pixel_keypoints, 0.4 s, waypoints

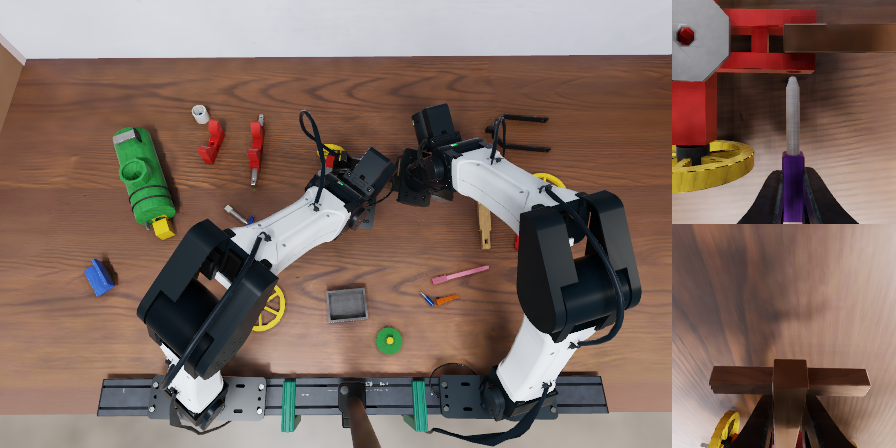R 124 -82 820, -33 7 94, -14 98 -12, 11. L 22 -33 795, 4 -5 100, 99 13 -3, 9. Camera 794, 0 -34 -94

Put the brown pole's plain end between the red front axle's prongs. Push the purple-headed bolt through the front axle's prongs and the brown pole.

R591419503560434501559448501 L510477500516477500506475500
